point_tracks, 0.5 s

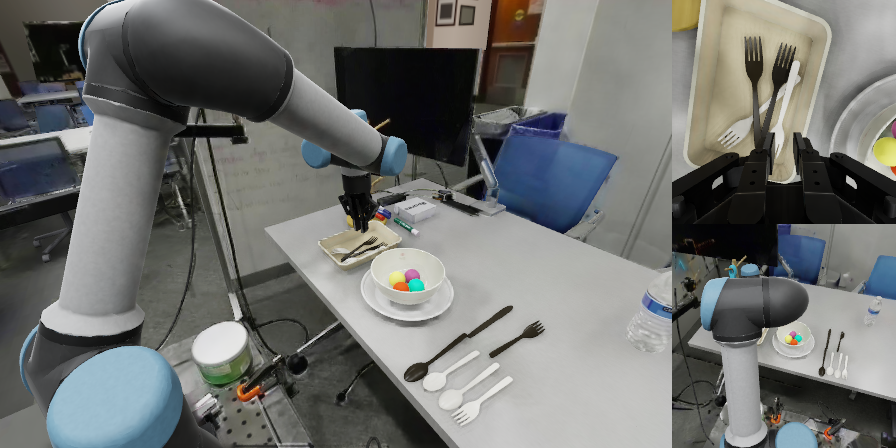R 68 3 928, 11 88 45, 71 25 -66, 18. Camera 575, -5 -87 -49
0: (357.1, 184.3, 0.873)
1: (355.6, 223.3, 0.940)
2: (366.0, 226.7, 0.915)

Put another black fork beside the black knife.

0: (350.2, 190.4, 0.925)
1: (348.9, 227.2, 0.990)
2: (358.7, 230.4, 0.965)
